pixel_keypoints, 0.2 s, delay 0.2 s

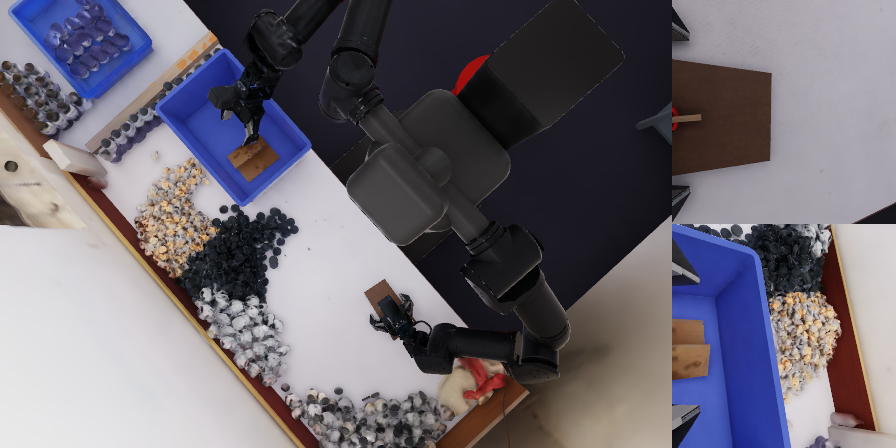R -284 -253 1221, -48 58 66, -62 -76 21, 95. L 161 261 1413, -27 -35 90, 83 -56 3, 106. Camera 1418, 0 -5 -100

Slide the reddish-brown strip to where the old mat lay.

R413312481409383483387342481 L566651496565605496536636496
